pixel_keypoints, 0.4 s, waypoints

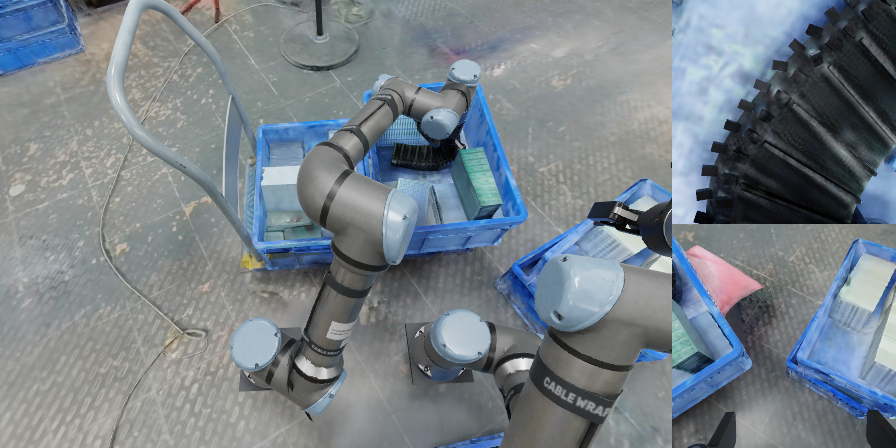R 473 11 597, 25 3 97, 88 41 -24, 88. L 327 -221 1145, 7 44 89, -54 -74 41, 62. Camera 1261, -1 -48 -88

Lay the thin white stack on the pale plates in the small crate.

R835507500754490500824531500 L612357503593380506614413499
